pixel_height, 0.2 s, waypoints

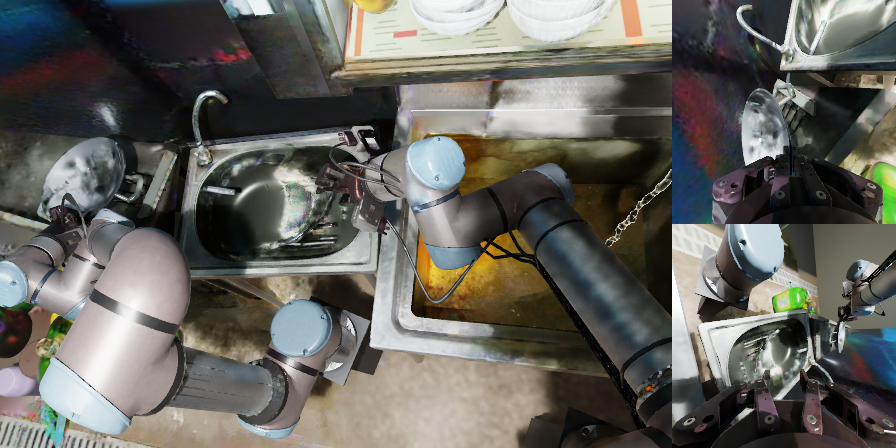R -194 817 374, -68 70 22, -67 -71 22, 50. L -819 886 399, -18 69 70, 18 72 -66, 6. Camera 1023, -21 91 35, 97 22 0

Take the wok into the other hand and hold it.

R324192204500499500501 L085221152498517501494
